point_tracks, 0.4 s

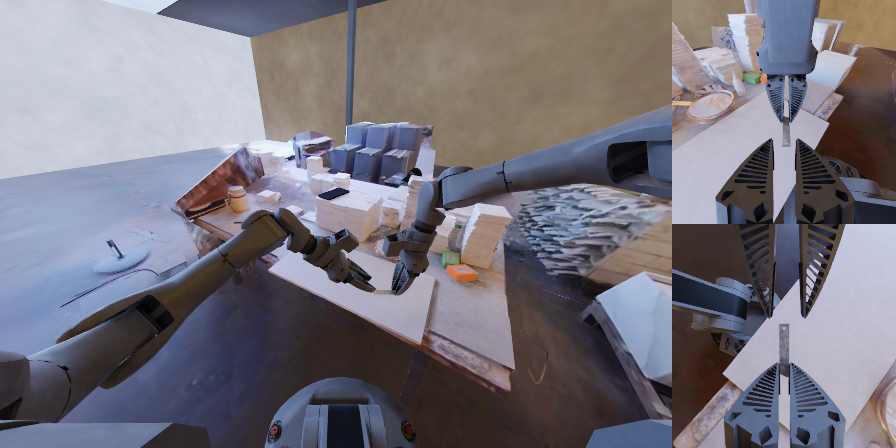R 201 217 685, -17 86 48, -14 -50 85, 16. L 105 187 656, 72 54 44, 14 50 -85, 38. Base. Camera 610, 0 -86 -51
0: (408.8, 261.4, 0.628)
1: (398.8, 293.7, 0.670)
2: (394.5, 285.3, 0.701)
10: (342.2, 265.9, 0.604)
11: (371.5, 290.0, 0.631)
12: (366.4, 276.3, 0.681)
base: (0.000, 0.000, 0.000)

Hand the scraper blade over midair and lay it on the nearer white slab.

0: (408.1, 260.6, 0.628)
1: (397.8, 292.5, 0.671)
2: (393.9, 284.7, 0.700)
10: (342.2, 265.9, 0.603)
11: (371.6, 290.1, 0.631)
12: (366.4, 276.2, 0.681)
